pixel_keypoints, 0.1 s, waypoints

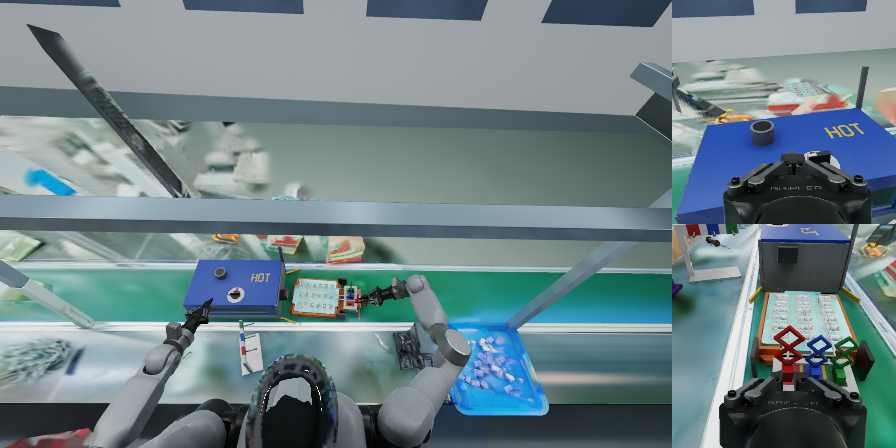R 113 371 1351, -83 34 44, 4 -75 66, 13. L -522 318 1174, 15 -44 88, 98 15 -8, 0. Camera 1348, 3 -66 -75

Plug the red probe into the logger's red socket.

R542605509521616512521611505 L360645500379613499374612499
